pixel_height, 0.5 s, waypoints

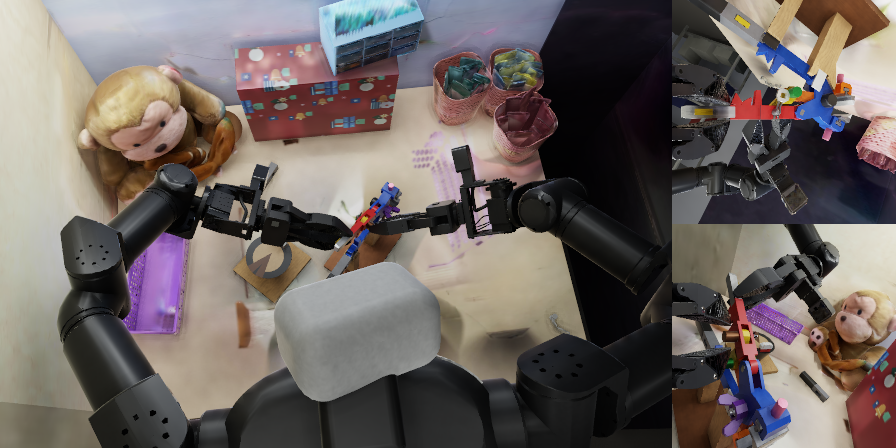R 62 1063 396, -91 41 1, 36 79 49, 26. L 0 1036 366, 96 23 -14, 27 -90 36, 17. Camera 1266, -2 93 35, 100 2 0

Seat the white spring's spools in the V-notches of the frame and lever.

R392226215501498499535 L346237230500500500483
